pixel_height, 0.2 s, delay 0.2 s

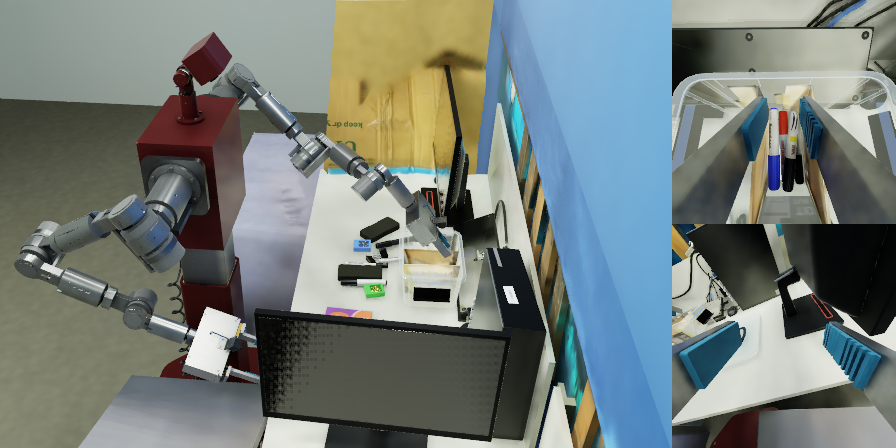R -159 1151 1136, 93 36 -9, -22 32 -92, 74. L 305 1176 1600, 60 79 -5, -8 0 -100, 29. Camera 1314, 0 56 83, 100 0 0

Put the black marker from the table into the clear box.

R264363163500500500500 L446245149500500500499
